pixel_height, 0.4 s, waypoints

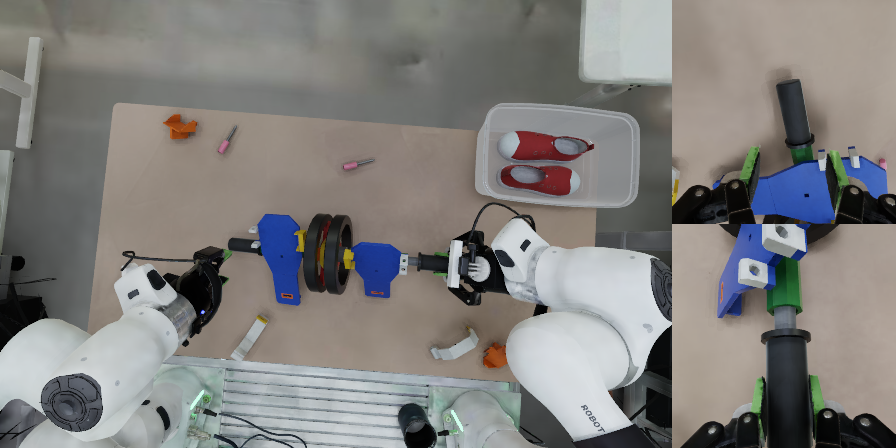R 214 687 -47, -46 89 2, 8 1 100, 33. L -227 685 -52, 18 91 39, 20 -42 89, 52. Camera 819, 0 100 5, 100 0 0

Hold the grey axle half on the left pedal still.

R442264131500500500467 L223257113491489489501
